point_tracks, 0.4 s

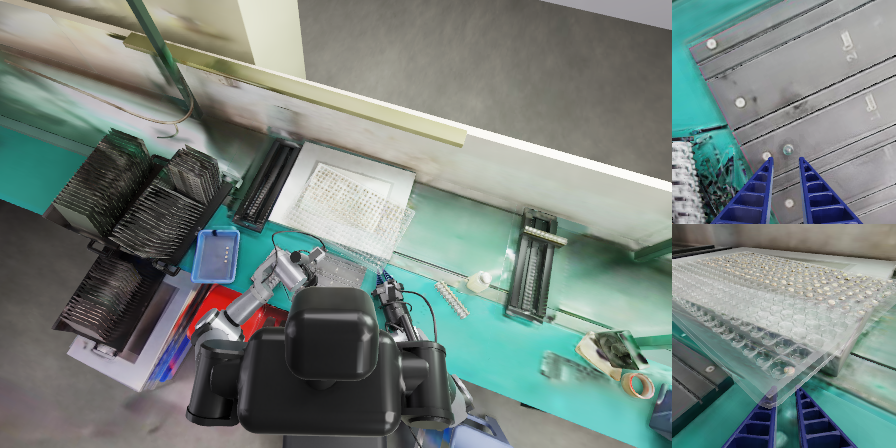R 174 181 1344, -25 -79 56, 97 -24 8, 16. L -99 197 1313, 22 18 96, 70 65 -28, 22. Camera 1330, -1 -38 -93
0: (391.1, 298.5, 1.277)
1: (376.3, 271.6, 1.343)
2: (385.1, 269.3, 1.346)
10: (299.8, 274.6, 1.197)
11: (313.7, 279.6, 1.307)
12: (306.2, 271.8, 1.319)

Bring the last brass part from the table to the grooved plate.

0: (391.0, 297.1, 1.280)
1: (376.4, 270.4, 1.346)
2: (385.0, 268.1, 1.349)
10: (300.9, 275.0, 1.201)
11: (314.7, 280.0, 1.310)
12: (307.1, 272.2, 1.322)
